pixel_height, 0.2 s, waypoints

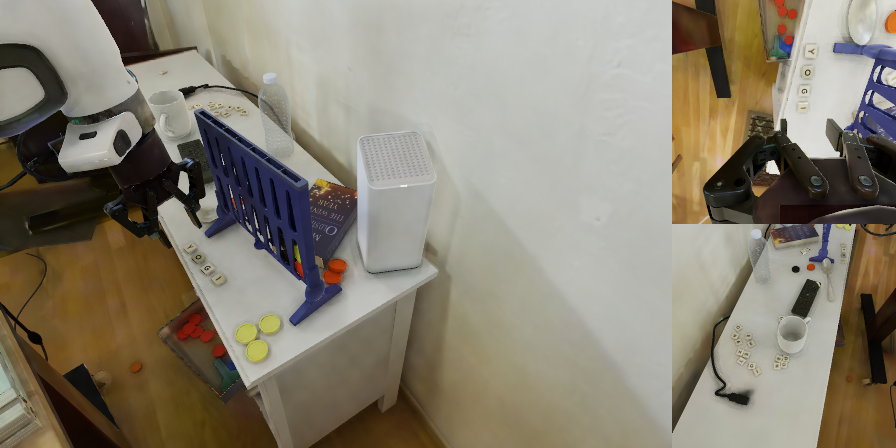R -249 441 452, 16 99 -4, 69 -8 72, 50. Camera 556, -2 69 72, 100 3 0

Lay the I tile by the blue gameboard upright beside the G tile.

done
